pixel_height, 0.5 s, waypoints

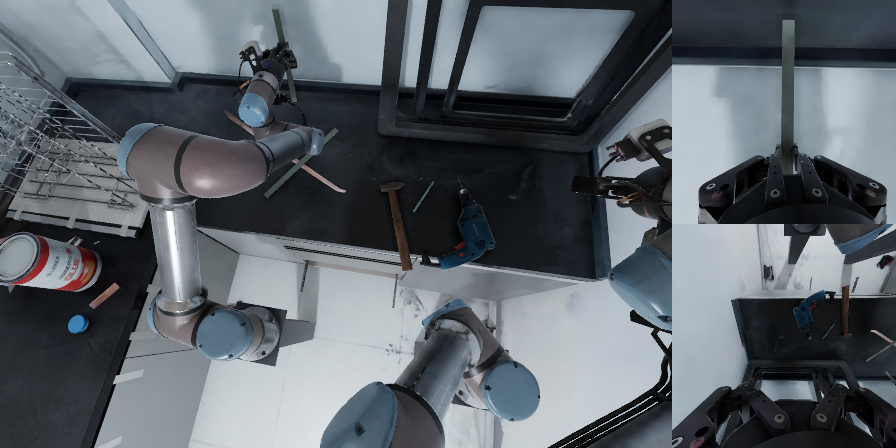R 426 539 234, 10 87 48, -98 1 18, 87. L -237 738 842, 16 20 97, -99 0 17, 20. Camera 967, -9 95 31, 100 9 0

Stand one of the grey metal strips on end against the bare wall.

R603187429500500500501 L284046227500500500480
